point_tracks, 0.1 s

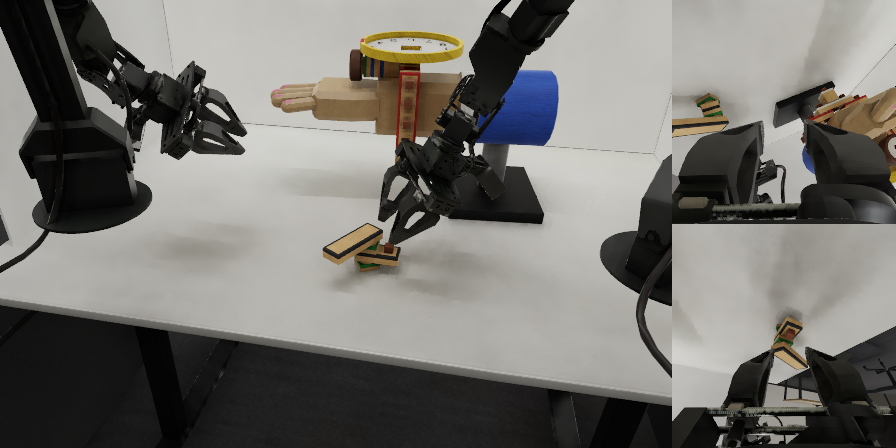R 81 -4 763, -46 76 46, 19 59 -78, 47. L -149 -128 789, 70 38 60, 0 -84 54, 29. Camera 476, 0 -86 -52
0: (438.6, 152.2, 0.708)
1: (386.3, 207.9, 0.789)
2: (399.1, 235.4, 0.737)
10: (161.6, 94.3, 0.717)
11: (236.4, 124.7, 0.802)
12: (233.0, 150.0, 0.775)

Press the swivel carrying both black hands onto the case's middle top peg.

0: (453.8, 160.1, 0.706)
1: (395.4, 209.0, 0.790)
2: (400.4, 235.7, 0.736)
10: (161.6, 94.4, 0.717)
11: (236.5, 124.5, 0.802)
12: (233.0, 150.3, 0.775)
